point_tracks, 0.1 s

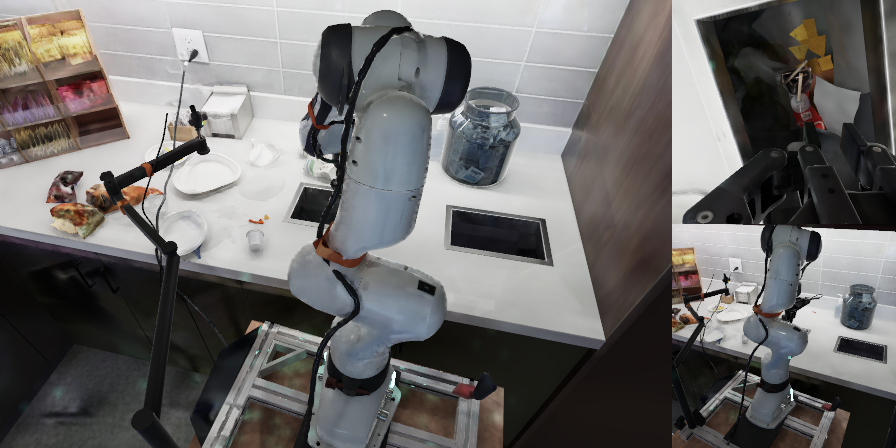R 26 -87 1233, 0 71 70, -46 63 -63, 23. Camera 877, 0 -71 -71
0: (345.6, 160.5, 1.149)
1: (348.3, 189.8, 1.247)
2: (341.7, 198.5, 1.219)

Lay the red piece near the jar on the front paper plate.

0: (347.3, 162.9, 1.139)
1: (351.1, 190.1, 1.244)
2: (341.8, 203.3, 1.203)
